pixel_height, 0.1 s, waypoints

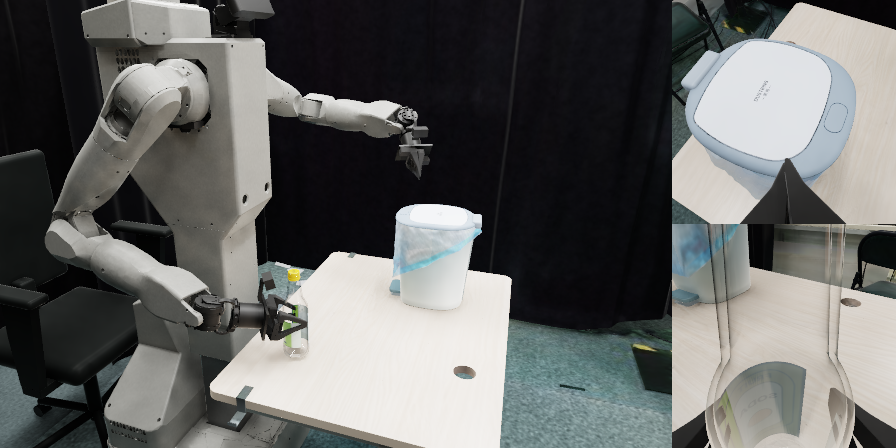R -85 603 1013, 95 20 26, 26 0 -96, 60. L 243 364 1414, 11 61 -78, -99 0 -14, 0. Camera 698, 0 34 94, 100 0 0

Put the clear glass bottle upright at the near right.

R299320088500501501530 L419175334500501500500
